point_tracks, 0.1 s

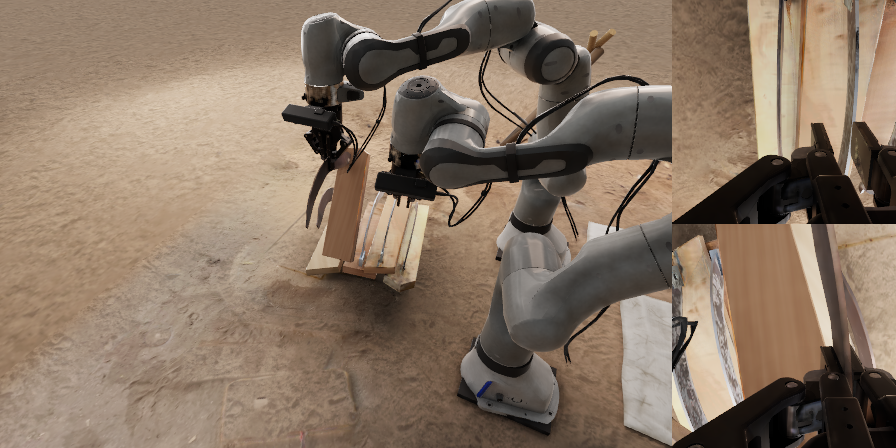R -16 -150 1030, 5 80 59, -85 -28 44, 5. L 168 -56 995, 6 55 83, -96 -20 20, 18. Camera 943, -1 -75 -66
0: (327.0, 120.6, 0.959)
1: (334.0, 166.4, 1.024)
2: (325.6, 164.3, 1.036)
10: (408.2, 169.4, 0.895)
11: (396.2, 199.9, 0.999)
12: (411.6, 202.9, 0.991)

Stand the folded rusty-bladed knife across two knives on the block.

0: (330.8, 123.6, 0.986)
1: (335.5, 169.0, 1.047)
2: (328.9, 167.4, 1.057)
10: (408.2, 169.3, 0.895)
11: (396.3, 200.0, 0.999)
12: (411.6, 202.9, 0.991)
